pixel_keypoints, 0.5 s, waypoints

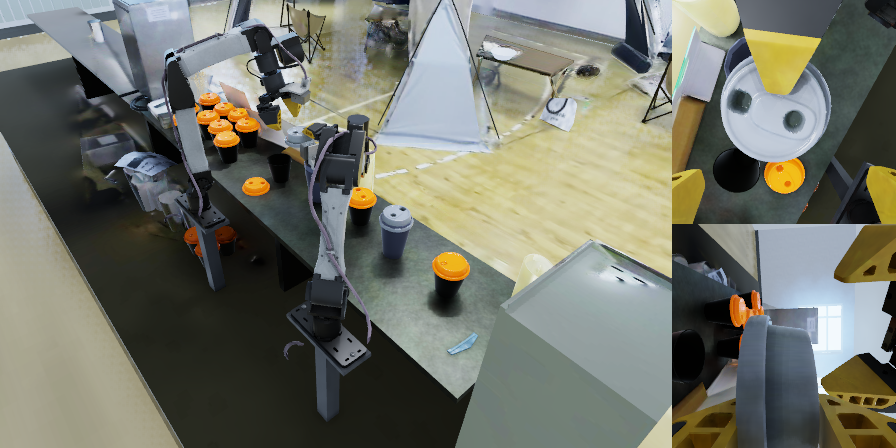R -84 -247 1335, -84 -32 43, 0 -80 -59, 30. L -140 -297 1327, 27 83 49, -41 56 -72, 93. Camera 852, 0 -79 -62

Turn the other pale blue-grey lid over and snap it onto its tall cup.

R506387499471381497470362501 L442289503445362501466337505
